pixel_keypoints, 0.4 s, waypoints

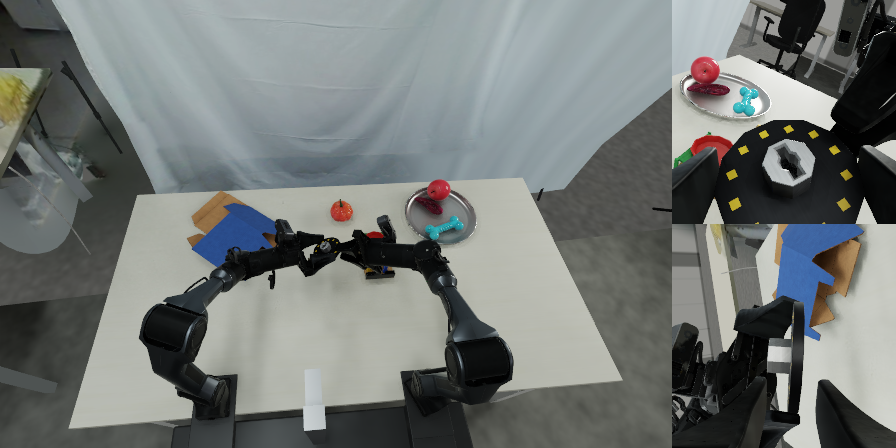R 20 71 913, -85 -2 52, 39 65 66, 28. L -30 63 937, 93 -17 32, 36 53 -77, 80. Camera 1054, 3 -56 -83

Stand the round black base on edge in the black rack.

R543544517498533520504547513 L445549500494550505484522496
